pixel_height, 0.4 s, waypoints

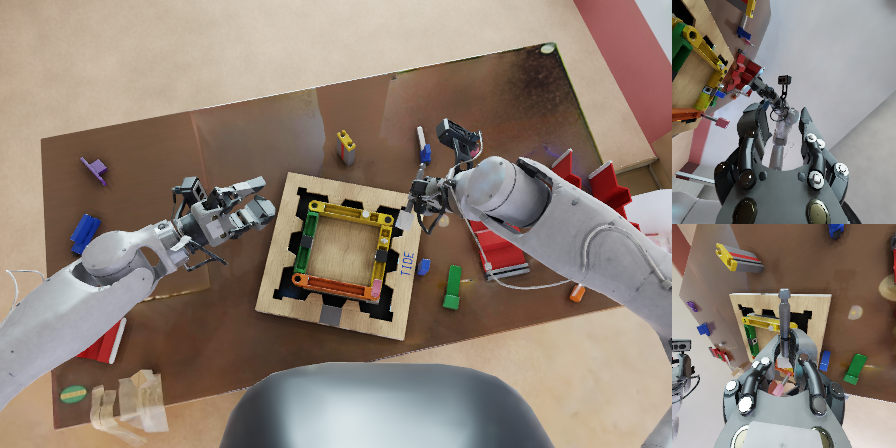R 147 866 309, -40 86 31, 86 47 -20, 11. L -122 770 276, 84 12 53, -18 -86 47, 39. Camera 1005, 0 96 28, 100 0 0

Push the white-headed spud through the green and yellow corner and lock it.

R401190171509523521489 L306198247511510494501
